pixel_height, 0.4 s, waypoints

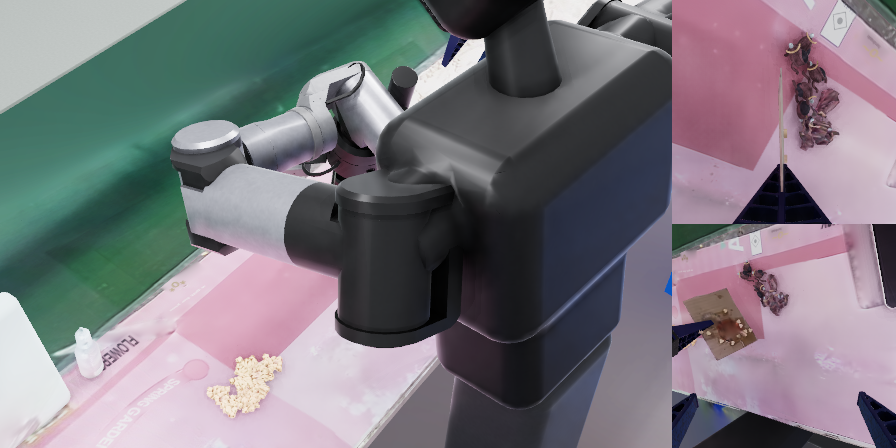R 201 911 1268, -54 80 -27, 57 58 58, 103. L 14 1048 1089, -15 93 33, 11 -32 94, 1. Camera 1162, 0 71 71, 100 0 0

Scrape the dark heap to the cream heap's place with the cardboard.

R462065252500500500501 L352194155479535505499
